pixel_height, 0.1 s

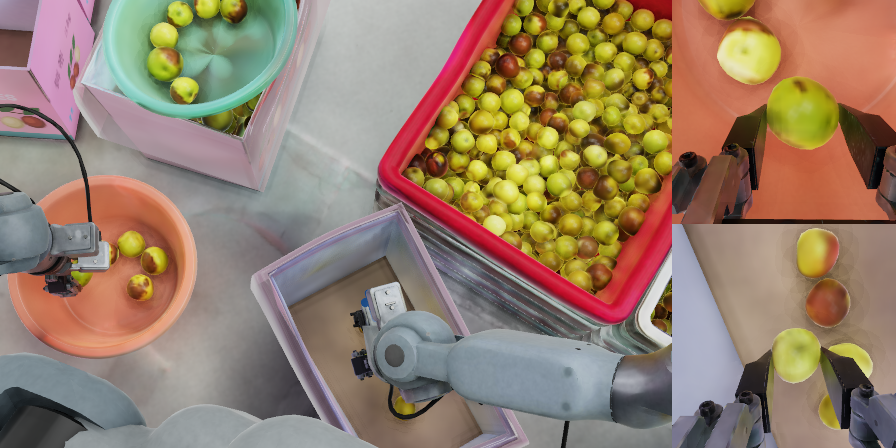R 54 1365 107, -14 99 2, 96 13 27, 31. L -403 1380 246, 1 100 1, 9 0 -100, 44. Camera 1444, 0 97 23, 100 0 0

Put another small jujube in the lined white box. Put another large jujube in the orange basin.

R370363062500500500494 L079275055500500500493
